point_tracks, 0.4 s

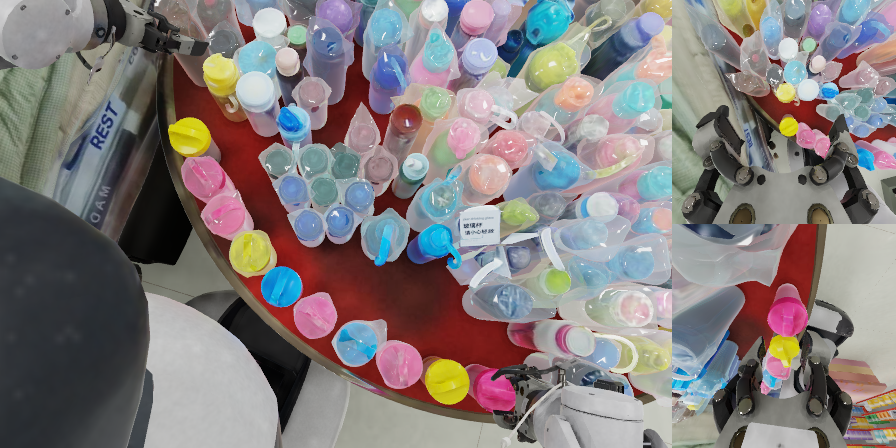R 278 271 725, 0 16 99, -10 98 -16, 51. L -238 -284 649, 31 -33 89, 84 54 -9, 121. Camera 944, 0 -17 -99
0: (545.0, 413.3, 0.607)
1: (511.8, 371.6, 0.731)
2: (510.0, 418.4, 0.720)
10: (103.9, 18.2, 0.542)
11: (208.4, 49.0, 0.643)
12: (128.6, -0.7, 0.655)

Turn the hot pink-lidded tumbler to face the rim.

0: (532.8, 410.3, 0.638)
1: (502.4, 378.8, 0.760)
2: (501.1, 407.6, 0.753)
